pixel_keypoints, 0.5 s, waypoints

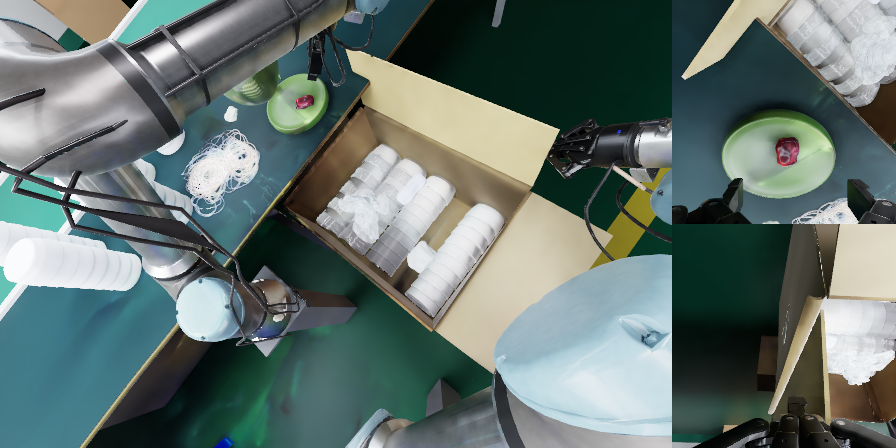R 442 -158 636, -39 -16 91, -52 85 -7, 0. L -61 -397 734, -21 29 93, 3 96 -29, 88. Camera 698, -31 -26 -92

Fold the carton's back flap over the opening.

R759410497693406495690418495 L483196500476289500476238500
